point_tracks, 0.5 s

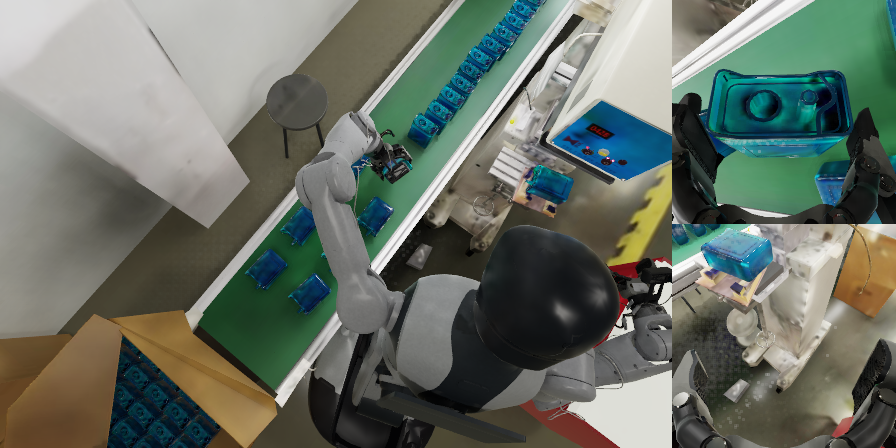R 836 104 1056, -6 -86 50, 100 -7 1, 121. L 205 -190 1226, 61 34 72, -74 58 36, 103. Camera 1290, 0 -24 -97
0: (640.8, 298.9, 0.996)
1: (597.0, 261.0, 1.055)
2: (644.6, 257.6, 1.056)
10: (377.6, 151.4, 1.141)
11: (382.1, 179.5, 1.248)
12: (410.8, 156.8, 1.205)

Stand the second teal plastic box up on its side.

10: (368.3, 151.6, 1.161)
11: (385.1, 176.6, 1.244)
12: (398.0, 156.0, 1.228)
